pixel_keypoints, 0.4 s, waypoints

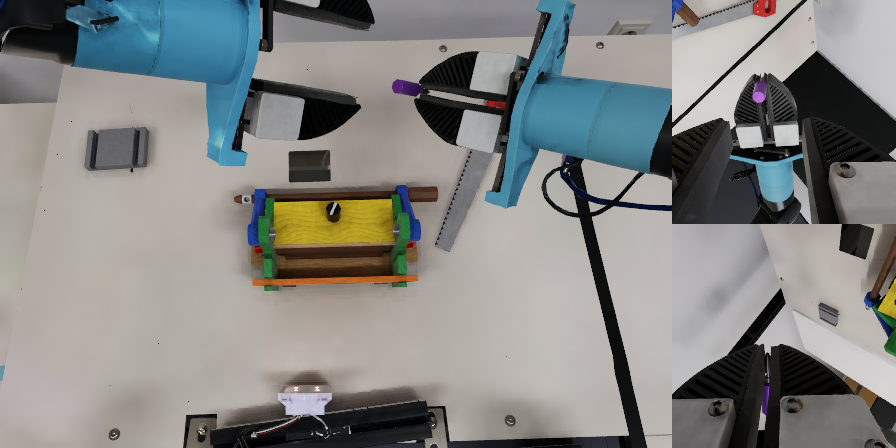R 90 -123 442, -70 -33 64, -17 94 29, 4. L 10 -126 366, 78 -7 63, 19 -92 -34, 48. Camera 619, 0 -34 -94

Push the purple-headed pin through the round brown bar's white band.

R721330462593269456587302456 L367218501522196503506321499
